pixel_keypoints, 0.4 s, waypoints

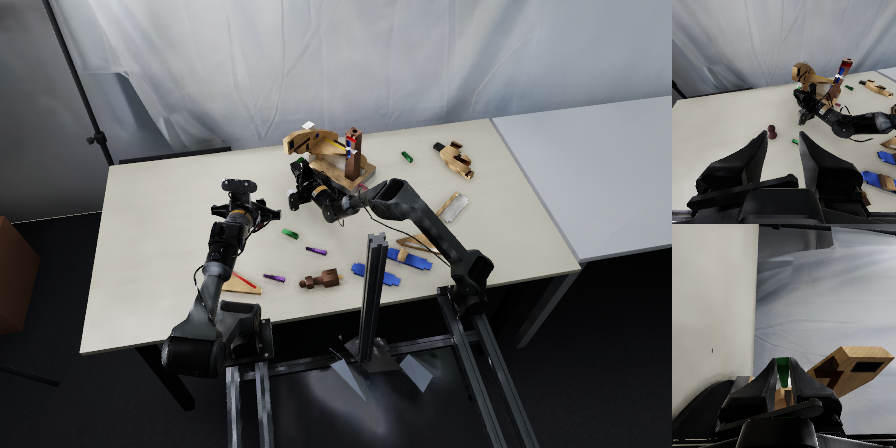R -129 -176 1479, -58 -64 51, -5 -59 -80, 15. L -208 -54 1177, 6 -36 93, 100 8 -4, 37. Camera 1146, 0 -63 -78

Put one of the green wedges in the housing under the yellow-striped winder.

R483448501462418496462411505 L406493502428471503409469503
